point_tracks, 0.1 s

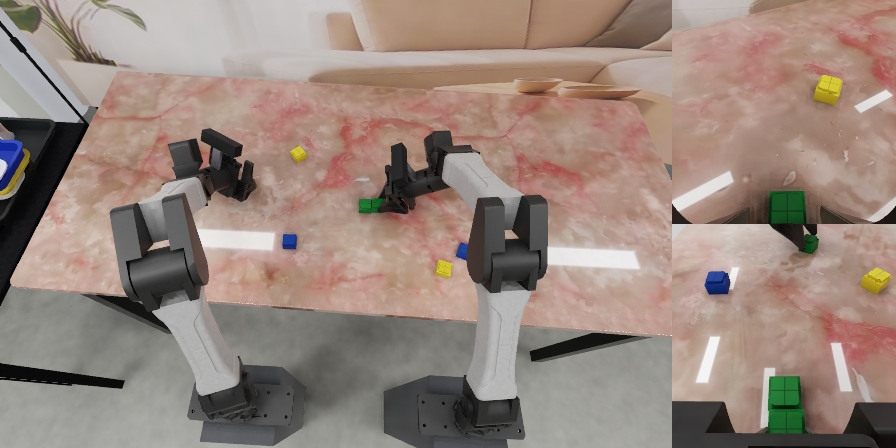R 117 -48 892, -82 22 53, 6 -89 46, 29. L -239 -108 915, 42 -36 84, 86 46 -23, 61. Camera 787, 1 -46 -89
0: (428.4, 192.1, 0.828)
1: (382.6, 213.3, 0.880)
2: (382.6, 196.5, 0.903)
10: (210.0, 195.7, 0.815)
11: (255.9, 189.1, 0.906)
12: (230.8, 175.3, 0.925)

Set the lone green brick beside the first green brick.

0: (428.4, 191.7, 0.828)
1: (382.7, 219.2, 0.872)
2: (382.5, 191.0, 0.910)
10: (210.0, 195.7, 0.815)
11: (255.1, 188.7, 0.906)
12: (231.5, 175.8, 0.924)
